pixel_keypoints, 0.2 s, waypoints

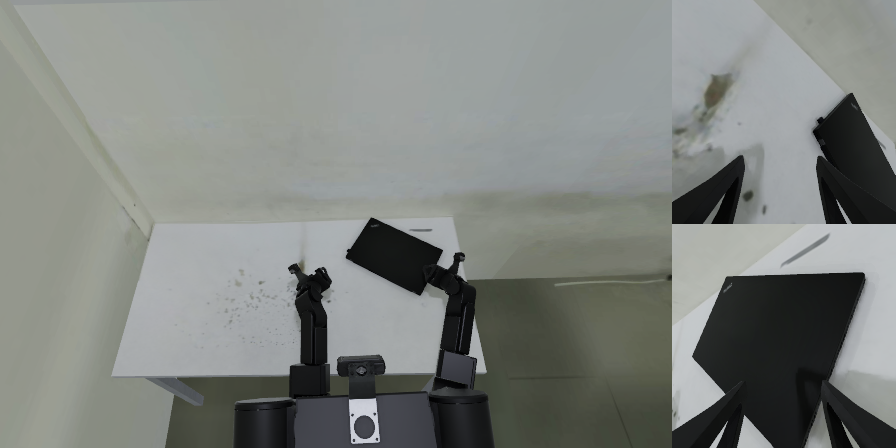R 337 165 1384, -35 -27 89, 83 35 44, 56. L -64 176 1375, 14 -39 91, 73 -58 -36, 57. Camera 1322, -1 -56 -83

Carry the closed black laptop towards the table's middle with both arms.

R621584503591558502609570505 L481599504495563505481578503
